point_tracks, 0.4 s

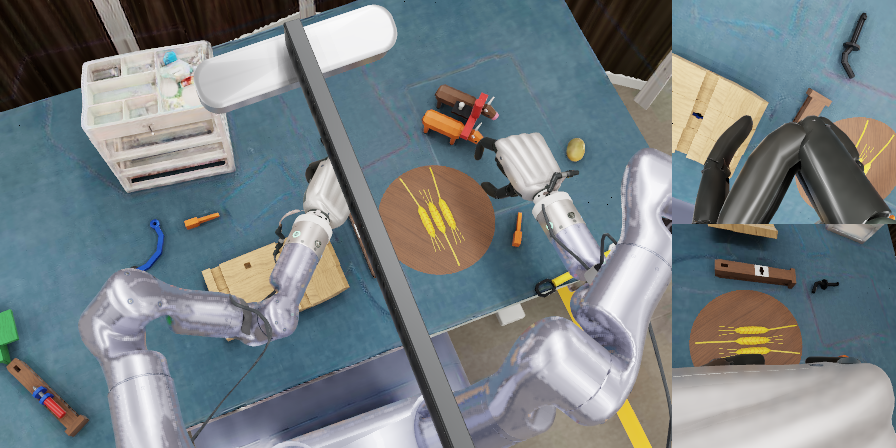R 241 -87 1188, -62 15 77, -25 -97 -1, 38, tips -15 95 117, -32 122 143, -31 74 86, -43 74 67, -58 71 57. L -21 -50 1210, -6 18 98, 64 -75 18, 54, tips 24 89 127, 45 130 145, 34 77 77, 47 83 63, 62 81 51. Camera 1262, 0 -35 -94
0: (544.2, 154.9, 1.096)
1: (487.0, 188.4, 1.189)
2: (478.4, 154.4, 1.188)
3: (-0.015, 0.095, 0.117)
4: (-0.032, 0.122, 0.143)
5: (-0.031, 0.074, 0.086)
6: (-0.043, 0.074, 0.067)
7: (-0.058, 0.071, 0.057)
10: (326.9, 176.9, 1.092)
11: (337.4, 178.2, 1.217)
12: (309.0, 210.9, 1.203)
13: (0.024, 0.089, 0.127)
14: (0.045, 0.130, 0.145)
15: (0.034, 0.077, 0.077)
16: (0.047, 0.083, 0.063)
17: (0.062, 0.081, 0.051)

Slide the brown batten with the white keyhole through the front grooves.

0: (544.2, 155.0, 1.096)
1: (487.5, 190.2, 1.189)
2: (478.0, 152.6, 1.188)
3: (-0.014, 0.095, 0.116)
10: (343.2, 203.7, 1.124)
11: (354.5, 207.1, 1.247)
12: (320.8, 230.4, 1.235)
13: (0.024, 0.089, 0.126)
14: (0.045, 0.129, 0.145)
